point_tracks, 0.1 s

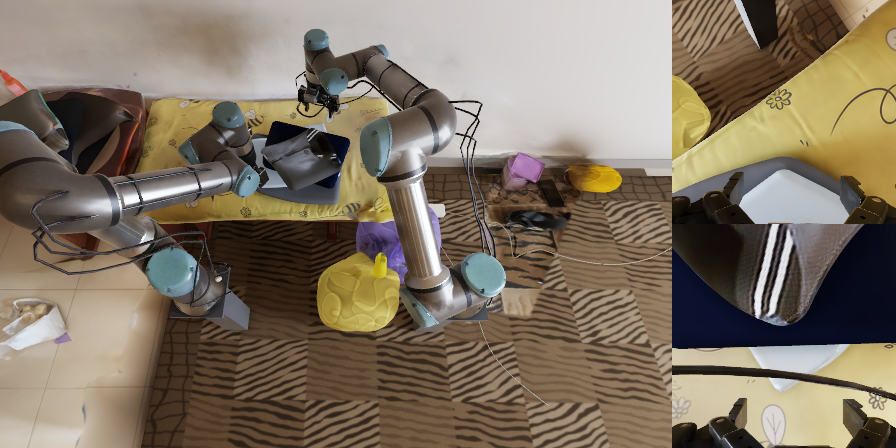R -62 -411 1327, -2 42 91, -95 -29 12, 88. L -281 -152 1199, -1 42 91, -80 -54 25, 87. Camera 1168, 0 -42 -91
0: (318.3, 88.7, 1.218)
1: (332.9, 117.0, 1.321)
2: (305.6, 109.6, 1.334)
10: (244.2, 157.4, 1.090)
11: (240.5, 170.6, 1.212)
12: (264.3, 186.8, 1.186)

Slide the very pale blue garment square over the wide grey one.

0: (318.8, 93.9, 1.239)
1: (333.2, 121.3, 1.342)
2: (306.4, 114.0, 1.354)
10: (245.5, 161.9, 1.111)
11: (241.7, 174.4, 1.233)
12: (265.2, 190.5, 1.206)
